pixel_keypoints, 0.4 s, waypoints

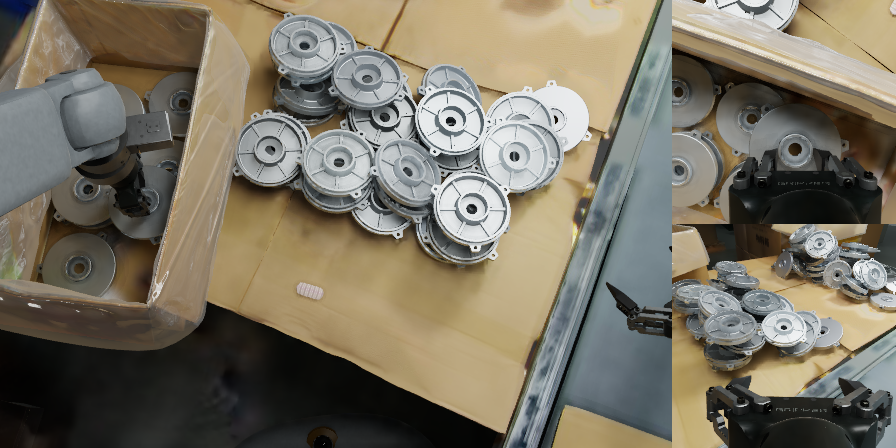R 412 56 996, -40 -54 74, 88 -46 13, 102. L -287 -37 1092, 0 27 96, 21 94 -26, 43. Camera 1140, 0 -28 -96

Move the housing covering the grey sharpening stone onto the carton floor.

L283473485308532488304487485
